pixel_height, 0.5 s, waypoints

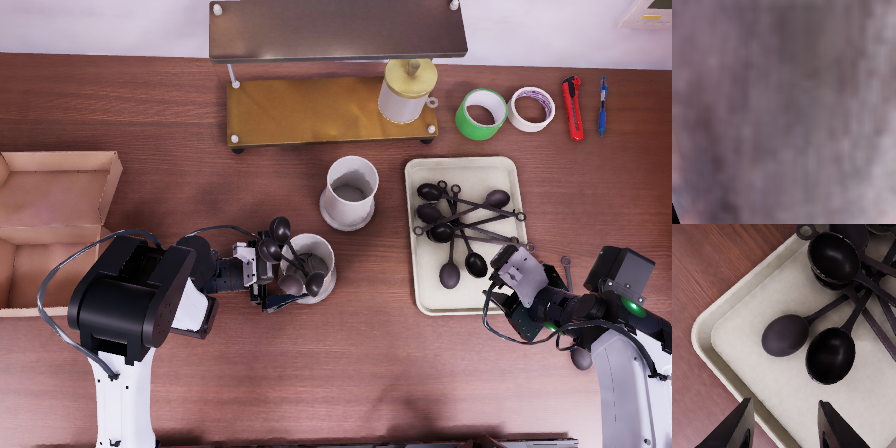R 299 752 125, -40 82 40, 67 -3 74, 33. L -15 813 163, 100 5 9, 9 0 -100, 84. Camera 864, 5 96 29, 100 -5 0

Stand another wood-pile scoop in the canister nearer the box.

R579287087443541460499 L302270051500500500486
